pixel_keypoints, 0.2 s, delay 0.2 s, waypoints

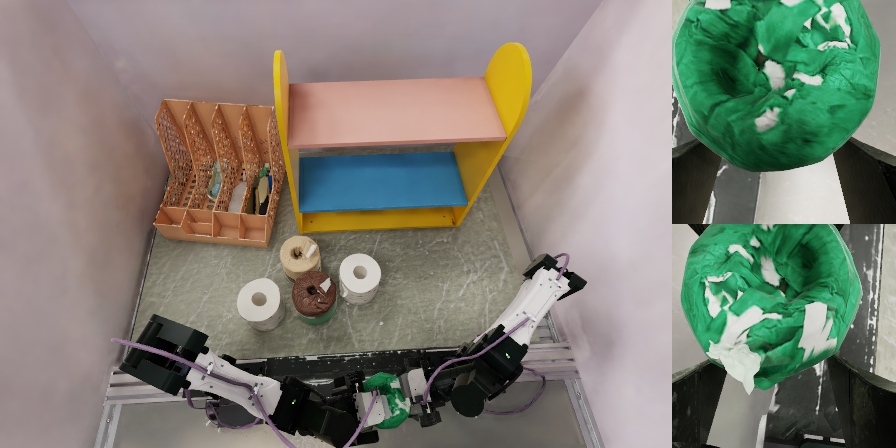R 157 394 815, -82 40 41, -18 -86 48, 81. L 68 418 816, 80 14 59, 20 86 -47, 83. Camera 988, 0 -50 -87

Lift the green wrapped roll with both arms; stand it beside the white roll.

R626735414579791416566720418 L492782410544807412533732415
